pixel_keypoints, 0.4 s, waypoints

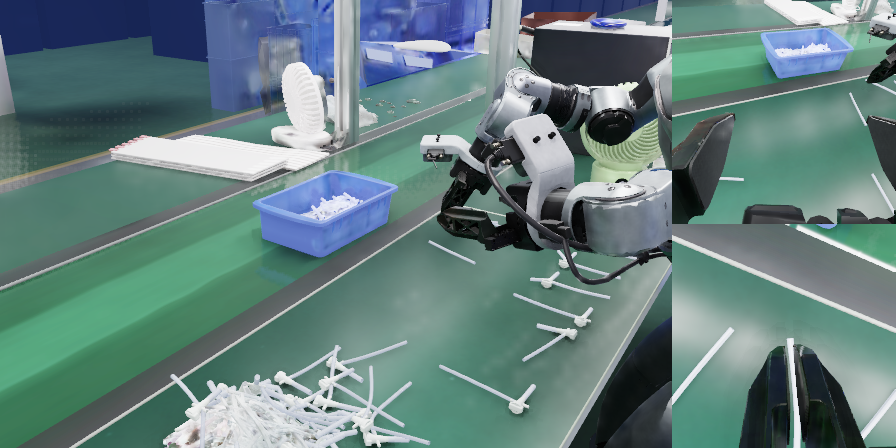R 168 -15 1035, -44 77 46, 25 -39 89, 3. L 147 -16 699, -50 -8 86, 85 -24 47, 82. Camera 420, 0 -92 -39

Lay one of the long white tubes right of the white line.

R650387498607485499609479495 L733490500
